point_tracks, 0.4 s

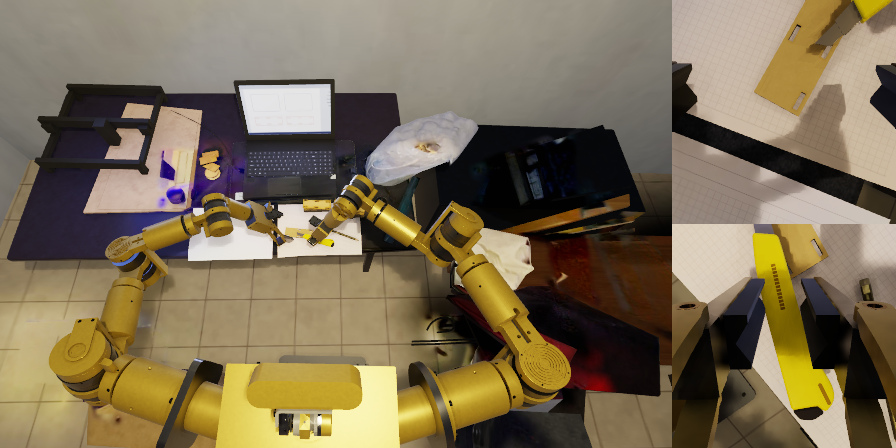R -74 46 1323, -26 24 94, 59 -73 35, 21. L -176 15 1347, 41 20 89, 39 84 -38, 91. Camera 1272, 2 -42 -91
0: (322.8, 229.5, 1.210)
1: (311.4, 241.5, 1.316)
2: (318.6, 232.8, 1.330)
10: (267.8, 221.3, 1.240)
11: (292.4, 241.4, 1.326)
12: (281.8, 215.4, 1.368)

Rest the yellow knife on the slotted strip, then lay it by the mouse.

0: (317.7, 229.4, 1.207)
1: (308.4, 235.3, 1.319)
2: (314.8, 230.5, 1.327)
